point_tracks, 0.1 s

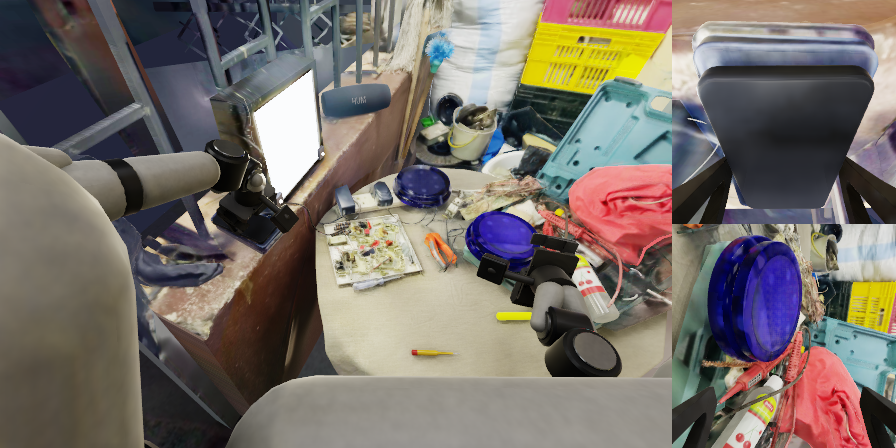R 376 66 639, 25 -31 92, 12 -93 -35, 89. L -197 -8 731, -26 55 80, -48 65 -60, 67. Base. Camera 697, -1 -68 -73
0: (553.9, 289.4, 0.529)
1: (522.6, 283.1, 0.658)
2: (541.3, 232.5, 0.620)
10: (249.3, 185.9, 0.635)
11: (233.3, 233.7, 0.705)
12: (258.6, 208.3, 0.757)
base: (0.000, 0.000, 0.000)

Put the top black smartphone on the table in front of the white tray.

0: (553.9, 289.3, 0.529)
1: (522.5, 283.1, 0.658)
2: (541.3, 232.1, 0.619)
10: (253.6, 185.1, 0.624)
11: (243.4, 228.3, 0.704)
12: (257.1, 214.6, 0.732)
